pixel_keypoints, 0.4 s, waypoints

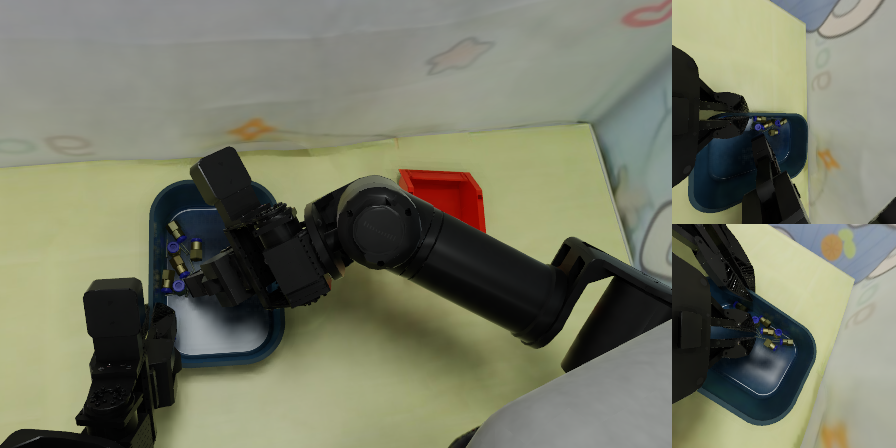R -177 70 823, -53 14 83, 72 -44 54, 9. L -227 107 778, -13 -35 93, 99 -4 13, 3. Camera 853, 15 -31 -94

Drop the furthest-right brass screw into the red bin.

R403566512359583512374570509 L303709500326628500312629500
